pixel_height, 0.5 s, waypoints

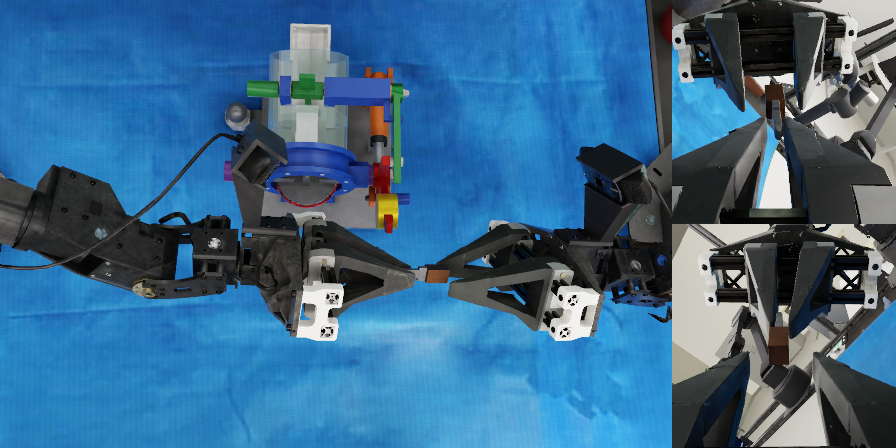R 120 578 77, -98 -20 -3, -18 80 57, 30. L 69 566 78, 99 13 -2, 9 -81 -58, 3. Camera 809, 2 98 21, 100 -2 0

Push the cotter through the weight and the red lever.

R444273237499502500499 L399274243500500499497
